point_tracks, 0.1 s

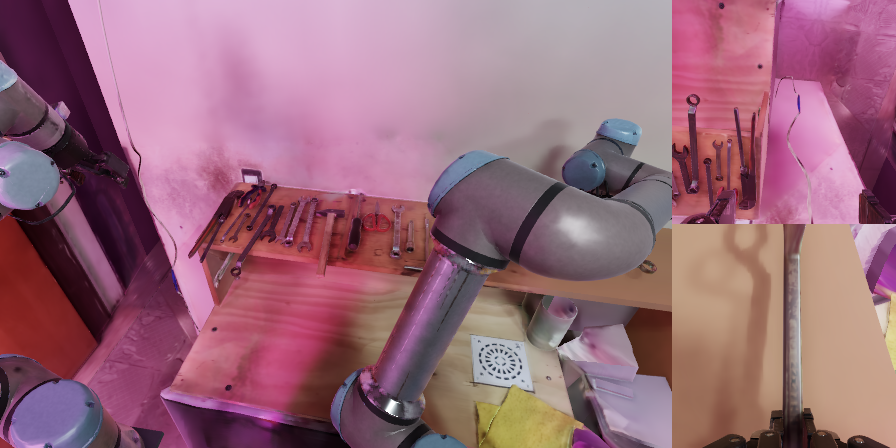R 584 47 1021, 0 77 64, -48 56 -68, 16. L -471 -85 819, 5 38 93, -99 -7 8, 88. Camera 1029, 0 -77 -63
0: (584.8, 204.4, 0.944)
1: (566.8, 238.2, 1.033)
2: (565.5, 246.6, 1.009)
10: (64.8, 150.0, 0.708)
11: (79.6, 180.5, 0.823)
12: (129.7, 184.0, 0.814)

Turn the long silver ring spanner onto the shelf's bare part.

0: (612.2, 215.5, 0.920)
1: (590.6, 250.9, 1.003)
2: (591.2, 256.1, 0.989)
